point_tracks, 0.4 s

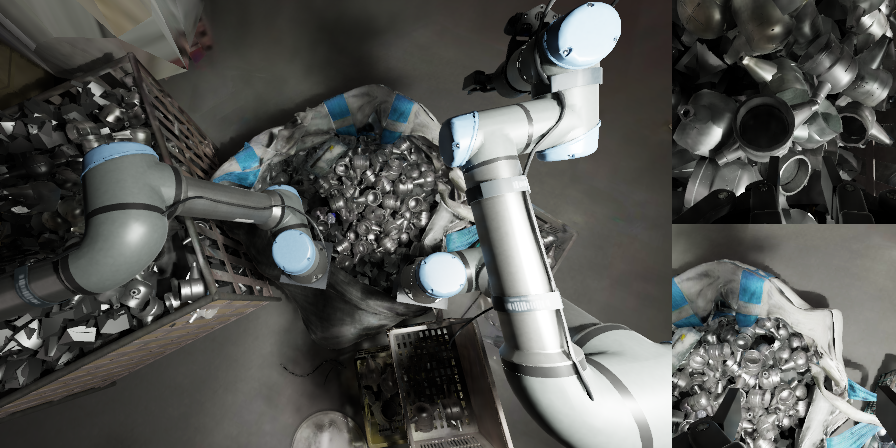R 360 -309 666, 13 -22 97, 99 12 -10, 87. L -828 69 793, 7 -11 99, 85 -51 -11, 30. Camera 1696, -8 -27 -96
0: (514.6, 77.4, 0.550)
1: (466.4, 90.2, 0.672)
2: (514.2, 93.4, 0.661)
10: (-18.1, 258.8, 0.674)
11: (44.6, 244.5, 0.790)
12: (31.4, 253.5, 0.796)

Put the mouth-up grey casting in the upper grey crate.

0: (470.6, 70.6, 0.656)
1: (432.9, 84.2, 0.776)
2: (473.1, 85.7, 0.770)
10: (-18.2, 258.8, 0.674)
11: (44.5, 244.5, 0.790)
12: (31.4, 253.5, 0.796)
